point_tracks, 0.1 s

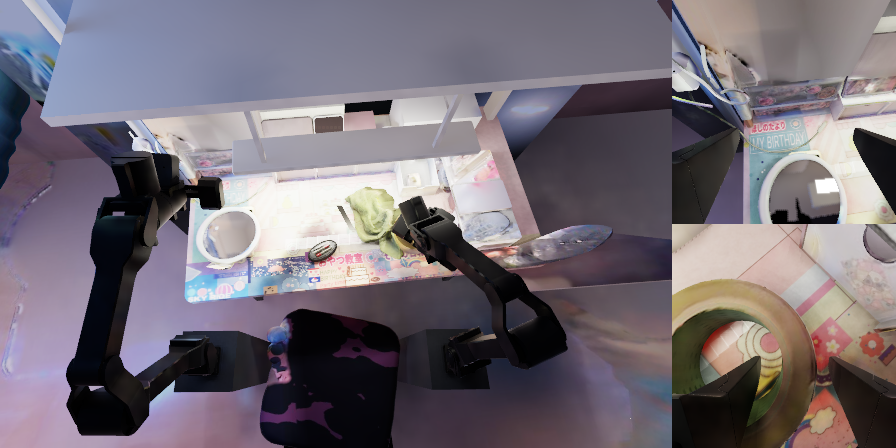R 251 48 924, 27 5 96, 80 55 -25, 51. L -313 -93 721, 1 -46 89, 100 3 0, 86. Camera 902, 1 -38 -92
0: (427.5, 241.6, 0.809)
1: (416.9, 234.3, 0.933)
2: (439.4, 248.9, 0.915)
10: (162.5, 203.1, 0.614)
11: (213.7, 181.3, 0.721)
12: (163.9, 179.7, 0.721)

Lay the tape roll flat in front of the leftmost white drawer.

0: (427.5, 241.5, 0.809)
1: (417.1, 234.3, 0.933)
2: (439.3, 248.6, 0.915)
10: (162.5, 203.1, 0.614)
11: (213.7, 181.2, 0.721)
12: (163.8, 179.6, 0.721)
